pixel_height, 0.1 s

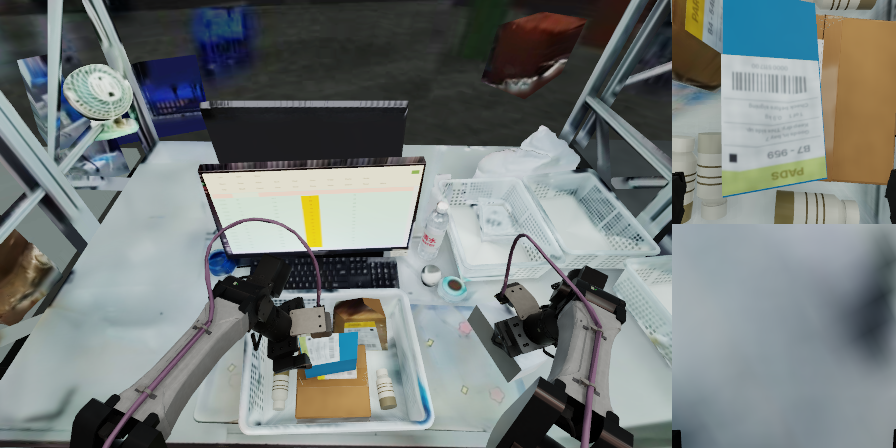R 376 697 318, -13 95 28, 95 4 31, 65. L -66 699 303, 47 88 4, 11 -2 -99, 90. Camera 880, 0 73 68, 100 0 0

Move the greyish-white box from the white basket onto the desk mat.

R512338160503505498494 L306341176500499500500
